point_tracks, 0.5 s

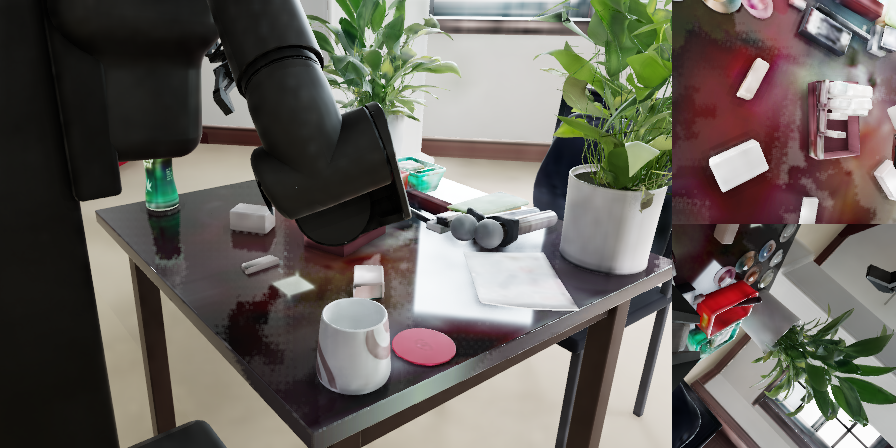R 22 -113 1096, 17 -32 93, 72 -60 -34, 21. L -181 -234 1277, 33 94 10, -62 29 -73, 107. Camera 475, 0 -93 -37
0: (336.9, 178.8, 0.984)
1: (340.0, 169.8, 1.103)
2: (356.1, 155.8, 1.089)
10: (233.1, 62.0, 1.265)
11: (230.2, 120.6, 1.231)
12: (272.6, 111.3, 1.323)

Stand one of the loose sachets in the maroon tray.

0: (302.1, 170.1, 1.020)
1: (329.1, 153.6, 1.125)
2: (345.5, 152.5, 1.105)
10: (233.0, 62.0, 1.265)
11: (230.3, 120.6, 1.231)
12: (272.6, 111.2, 1.323)
